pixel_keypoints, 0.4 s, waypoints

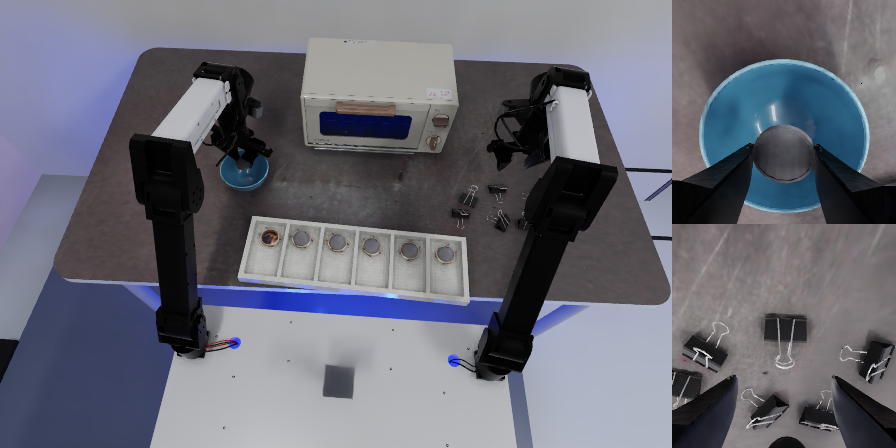R 414 -134 946, -2 48 87, 99 -8 6, 58. L -222 -151 966, -2 48 88, 87 44 -22, 38. Camera 857, 2 -49 -87

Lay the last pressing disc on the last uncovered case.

R698363500658417500693413500 L419433406436487417419474415
